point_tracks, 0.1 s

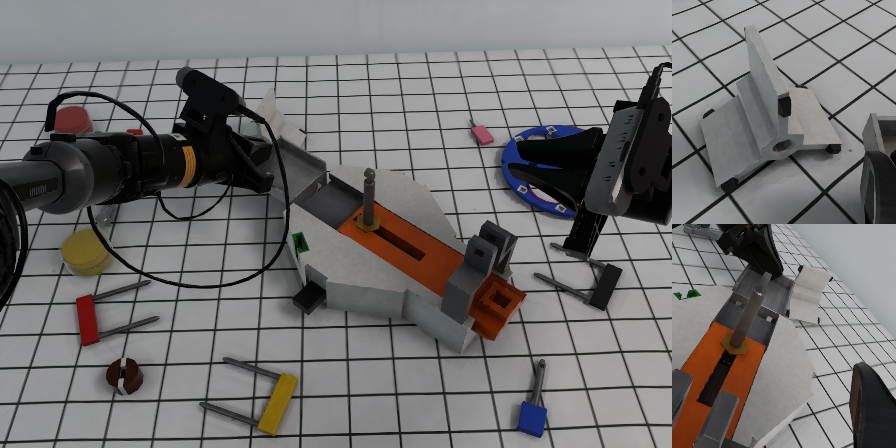R 174 -56 556, -79 -23 57, 41 -89 20, 15. L -92 -92 742, 55 -19 81, 77 48 -41, 3. Camera 581, -2 -63 -77
0: (666.4, 189.5, 0.488)
1: (517.1, 180.4, 0.553)
2: (530.1, 147.4, 0.560)
10: (188.4, 160.2, 0.645)
11: (268.3, 153.6, 0.737)
12: (254.9, 145.6, 0.747)

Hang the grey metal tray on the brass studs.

0: (666.5, 189.4, 0.488)
1: (517.1, 180.1, 0.553)
2: (530.1, 147.3, 0.560)
10: (192.0, 164.6, 0.643)
11: (271.2, 156.5, 0.736)
12: (259.6, 149.3, 0.744)
